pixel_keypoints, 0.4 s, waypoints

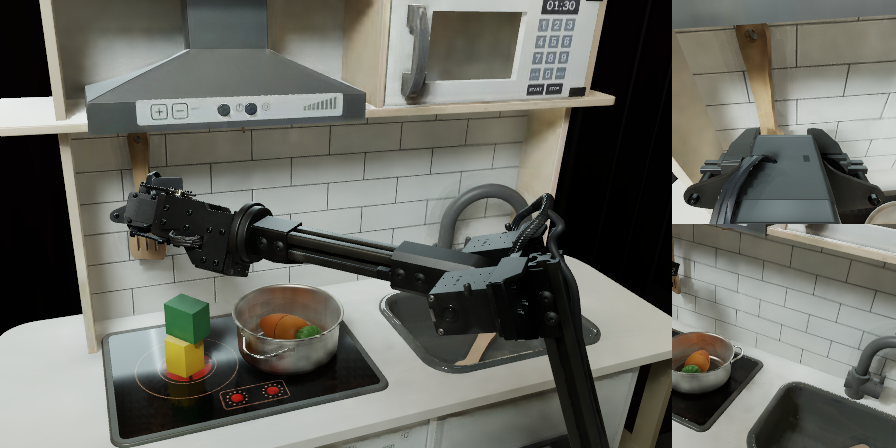R -184 -10 672, -33 -3 94, 94 -4 33, 36. Camera 418, 4 -92 -39

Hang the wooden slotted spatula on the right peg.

R322495492285485491345480494
